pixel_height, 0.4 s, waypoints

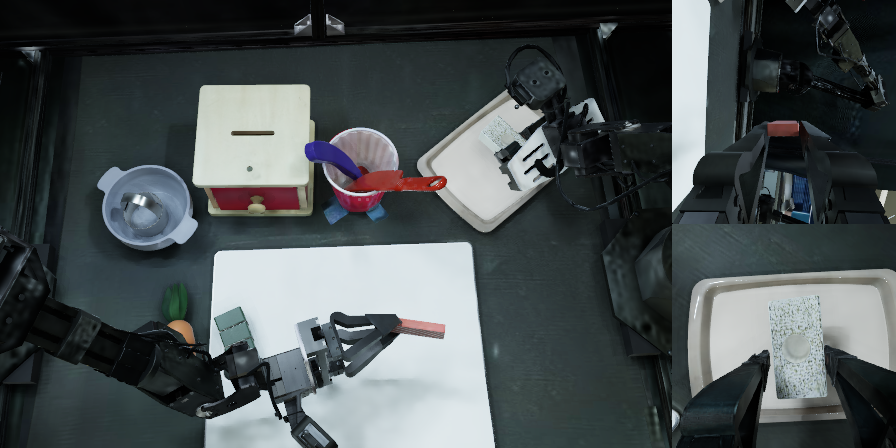R 242 802 418, -37 81 45, 78 1 62, 36. L 60 735 150, 96 2 28, -2 -99 12, 23. Camera 866, 0 94 35, 100 0 0

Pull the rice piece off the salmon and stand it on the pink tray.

R512155048498497497488 L393331131515501504490
